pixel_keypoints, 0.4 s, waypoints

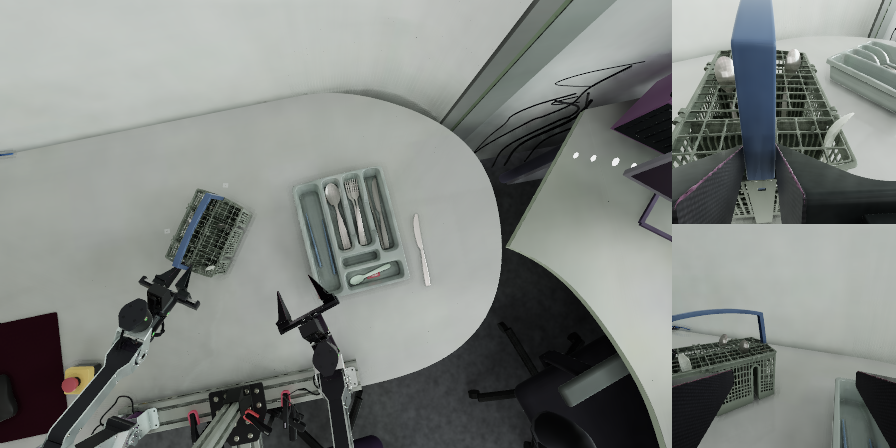R -104 159 879, -47 -87 18, 88 -48 0, 89. L -414 120 951, 35 -74 57, 91 41 -3, 17. Camera 1094, 0 -10 -99

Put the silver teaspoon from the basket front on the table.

R470629500426595508457554508 L329637497353576498346574498
